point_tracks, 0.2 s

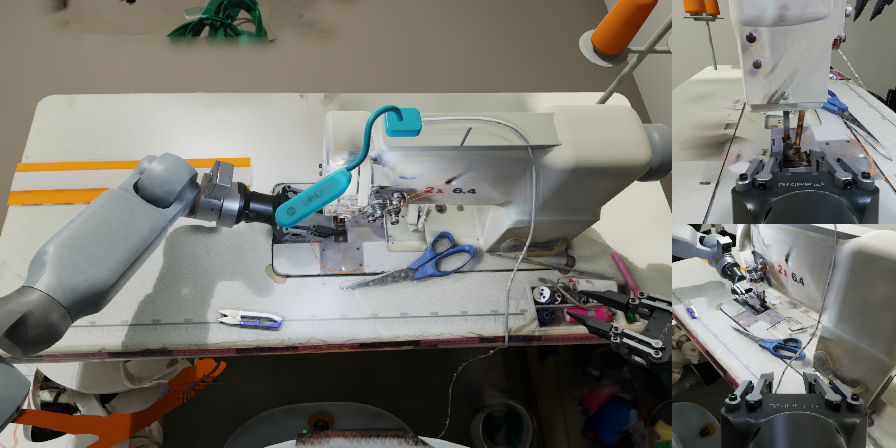R 328 108 624, -62 -24 74, 66 -67 34, 36. L 8 -2 821, 92 17 35, -2 91 -41, 33. Camera 756, 5 -41 -91
0: (687.9, 343.0, 0.535)
1: (571.4, 319.9, 0.615)
2: (591.5, 289.6, 0.634)
10: (274.8, 210.6, 0.779)
11: (340.7, 236.9, 0.810)
12: (341.0, 209.5, 0.832)

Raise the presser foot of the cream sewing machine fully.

0: (717.4, 344.4, 0.528)
1: (596.6, 318.0, 0.610)
2: (618.3, 288.7, 0.629)
10: (274.9, 209.5, 0.780)
11: (340.8, 233.1, 0.813)
12: (340.8, 210.2, 0.831)
